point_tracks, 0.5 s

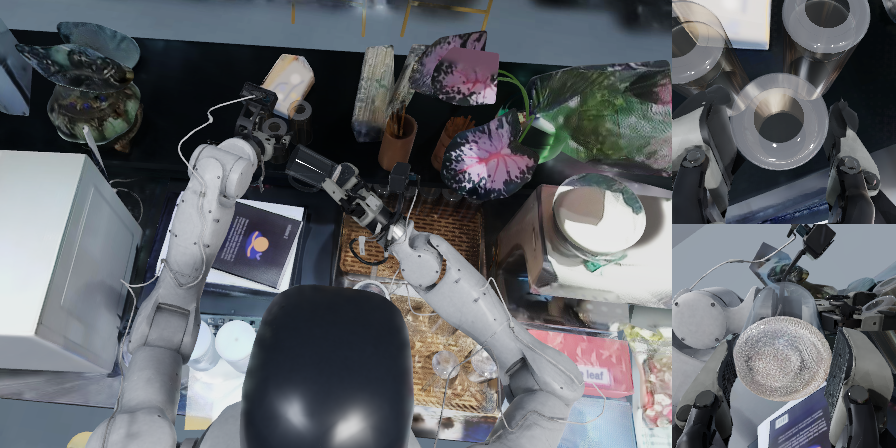R -8 -93 1044, -74 -67 -11, 28 -45 85, 61. L -134 -204 1185, 31 -44 84, 92 36 -15, 56. Camera 1276, 2 -43 -90
0: (376.6, 217.4, 1.057)
1: (325.5, 184.2, 1.010)
2: (337.6, 168.7, 1.078)
10: (251.1, 149.5, 1.084)
11: (290.8, 137.5, 1.179)
12: (259.7, 126.1, 1.191)

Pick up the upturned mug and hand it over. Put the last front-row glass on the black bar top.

0: (376.6, 217.5, 1.057)
1: (328.7, 180.1, 1.027)
2: (334.7, 172.4, 1.061)
10: (251.0, 150.2, 1.085)
11: (293.7, 139.3, 1.179)
12: (256.5, 125.7, 1.193)
